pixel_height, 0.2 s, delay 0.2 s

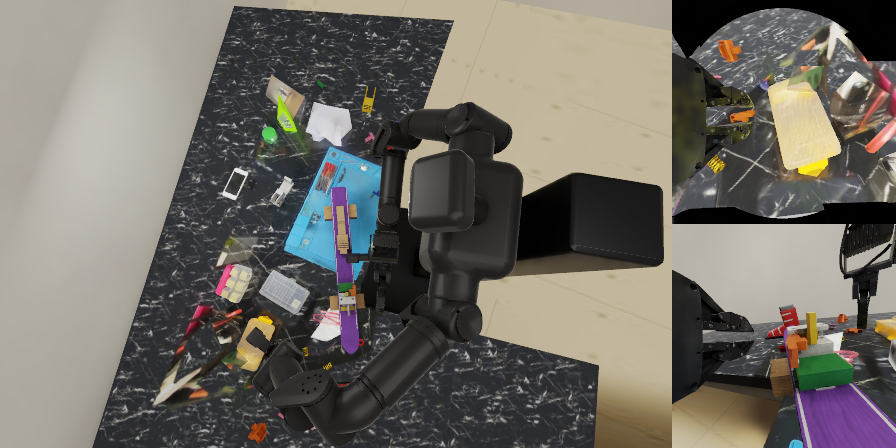R 149 1173 -78, -6 30 -95, 11 95 29, 17. L -209 1217 -259, -25 93 -26, 57 36 74, 30. Camera 1259, 0 98 19, 100 0 0

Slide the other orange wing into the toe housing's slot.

R379311087500500500501 L275364033500500501501
